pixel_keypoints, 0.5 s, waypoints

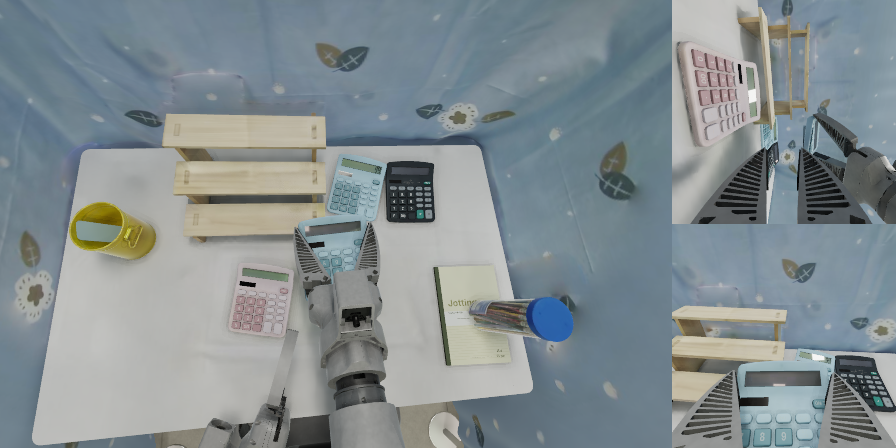R -4 14 498, -12 -70 70, 99 -7 10, 116. L -81 207 518, 23 -91 34, 12 -32 -94, 40. Camera 663, 8 -28 -96

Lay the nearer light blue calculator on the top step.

R507602500462516501533508499 L469751524493655459491641479
